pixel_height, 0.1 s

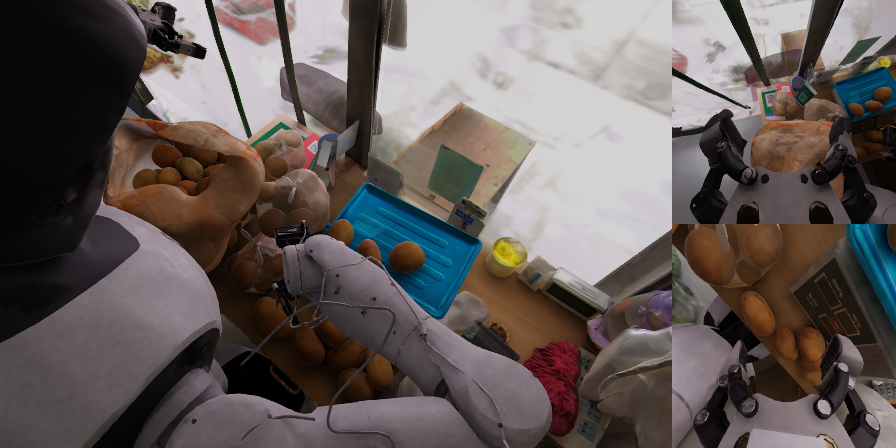R -72 809 335, -17 96 24, 97 11 23, 104. L -287 469 731, 66 57 49, 61 -1 -80, 120. Camera 958, 0 85 53, 100 0 0

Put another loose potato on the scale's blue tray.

R291297136503489499501
